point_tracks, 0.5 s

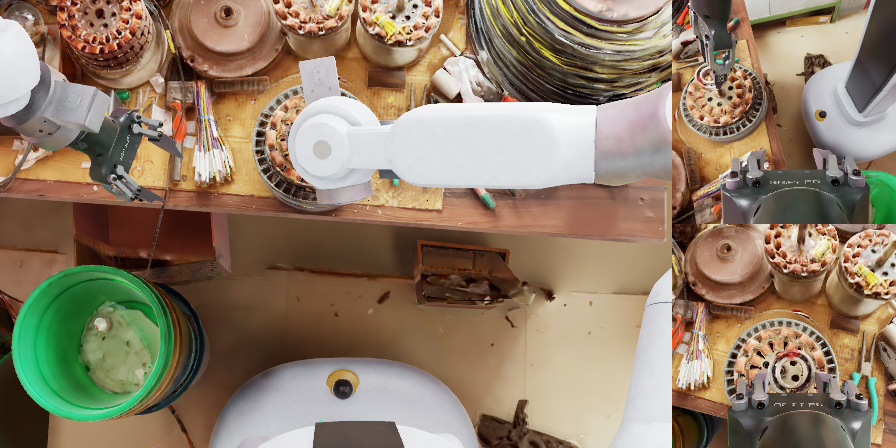R -18 -127 1092, -5 -16 99, 99 -16 2, 55. L -210 -59 1011, 44 30 84, -31 94 -18, 59. Camera 1583, 0 -19 -98
0: (326.2, 135.8, 0.974)
1: (295.9, 135.4, 1.091)
2: (350.4, 126.8, 1.093)
10: (104.9, 140.2, 0.909)
11: (159.2, 206.4, 1.004)
12: (180.6, 148.8, 1.018)

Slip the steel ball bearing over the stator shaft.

0: (317.1, 133.9, 0.974)
1: (301.3, 131.9, 1.091)
2: (326.3, 127.3, 1.092)
10: (110.1, 130.9, 0.907)
11: (163.8, 198.7, 1.001)
12: (185.4, 140.3, 1.015)
